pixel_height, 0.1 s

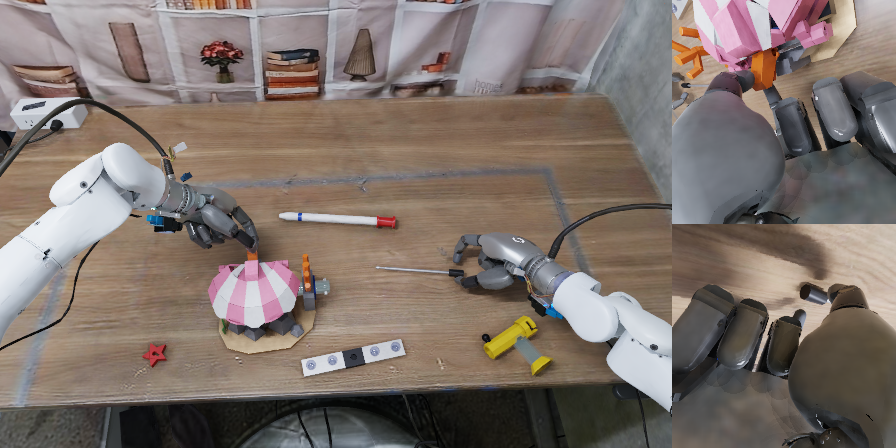R 238 854 483, -48 88 6, -10 1 -99, 33, tips -49 -142 233, -47 -185 234, -14 -138 140, 5 -143 133, 21 -150 124. L -146 769 479, 56 60 -57, -17 76 63, 12, tips -61 157 217, -61 177 217, -32 150 130, -10 154 129, 2 168 110. Camera 875, 0 82 57, 100 0 0

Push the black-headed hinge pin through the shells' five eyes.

R458271016500500500502t500500500i500500500r500500500 L255248106500500500493t500500500i500500500m500500500
